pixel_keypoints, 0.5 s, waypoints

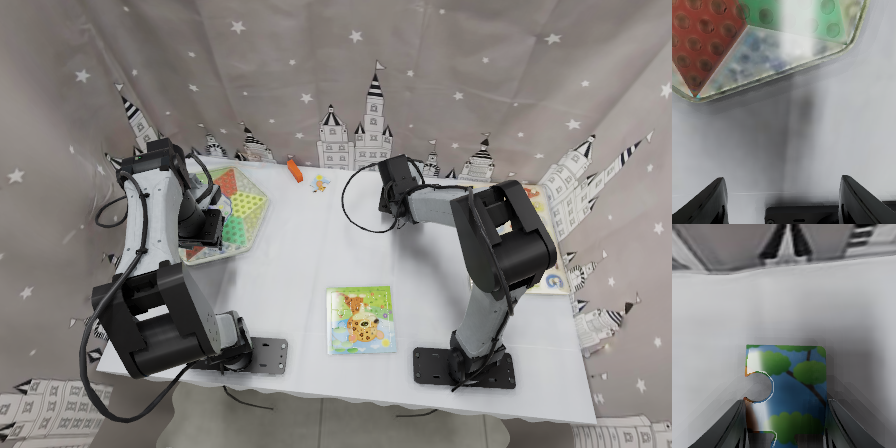R 164 -63 955, 14 -13 98, 98 19 -11, 39. L -266 41 767, 0 49 87, 100 5 -3, 55. Camera 827, 0 -47 -88

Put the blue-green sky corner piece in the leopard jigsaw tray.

R565486477553476480574481481 L349485499387532499354529499
